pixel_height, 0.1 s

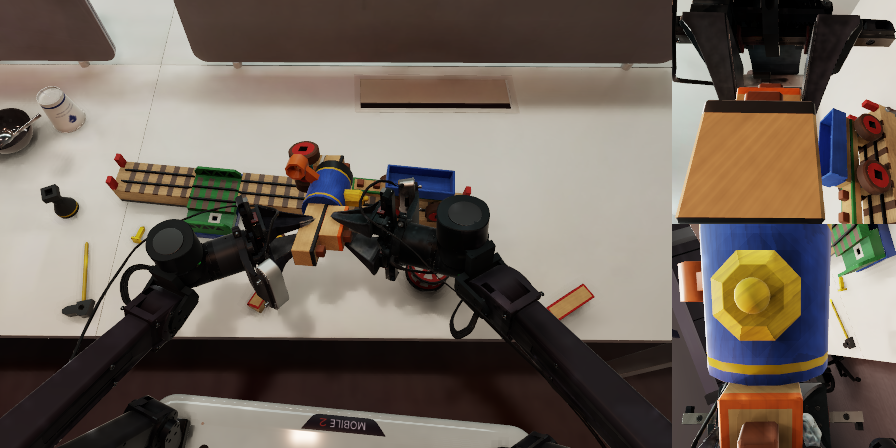R 5 597 285, -89 26 39, 11 93 -36, 31. L -45 603 284, 94 1 35, 12 93 -35, 31. Camera 878, 0 90 44, 100 0 0

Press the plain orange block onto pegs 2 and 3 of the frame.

R341228280500499500469 L307230275500500500512
